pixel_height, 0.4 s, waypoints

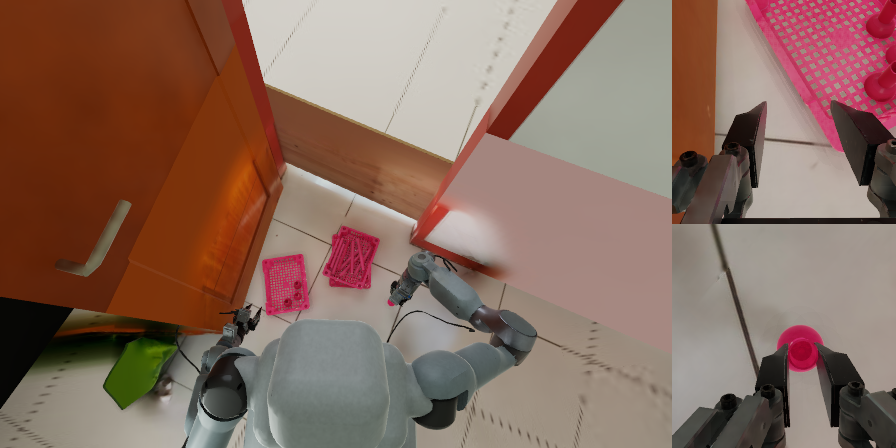R 240 1405 191, -21 94 -27, -79 0 61, 18. L -331 1388 163, 21 71 68, 95 0 -30, 41. Camera 1491, 0 93 36, 100 0 0

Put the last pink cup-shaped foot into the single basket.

R360289123465534493485 L256307103500500500501
